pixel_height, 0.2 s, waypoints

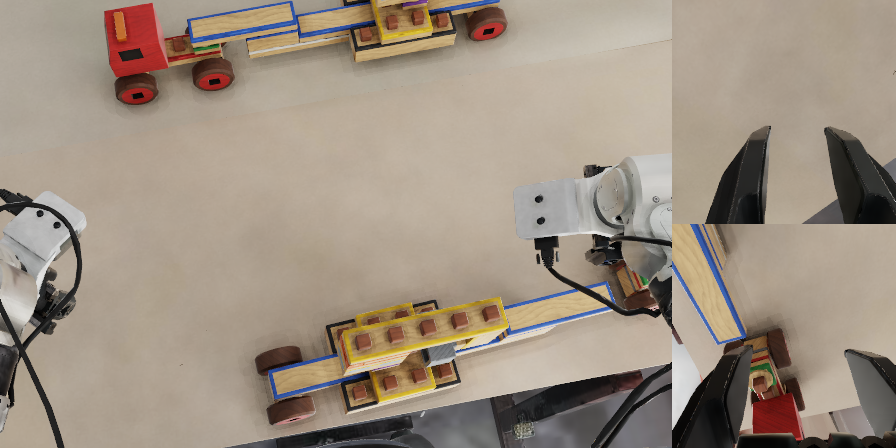R 261 785 258, 8 99 12, -5 -12 99, 55. L -285 806 190, 10 99 14, 82 0 -57, 30. Camera 929, 0 95 32, 100 0 0

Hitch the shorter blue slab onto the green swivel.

R598251120495490493501 L055296123500500500499
